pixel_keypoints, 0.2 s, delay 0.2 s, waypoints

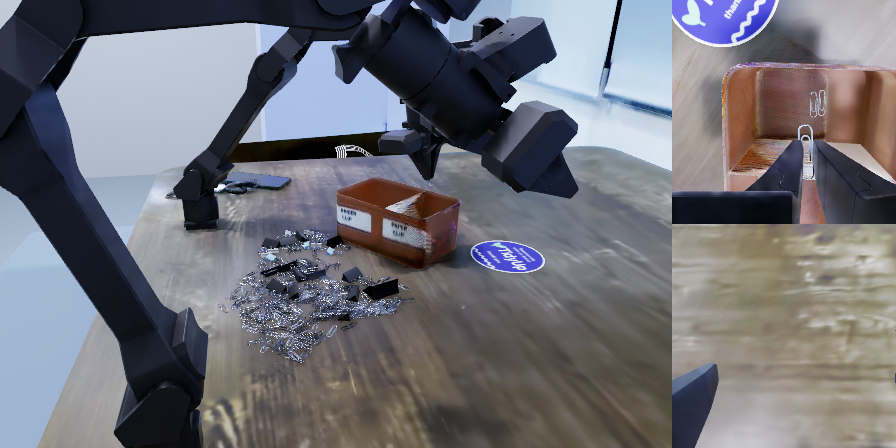R 181 -49 475, 77 51 39, 19 40 -90, 86. L 160 -90 912, 14 92 37, -67 37 -64, 4. Camera 435, 0 -92 -40

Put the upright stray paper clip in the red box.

R607300499670396499732450499 L588326504590431505596426502
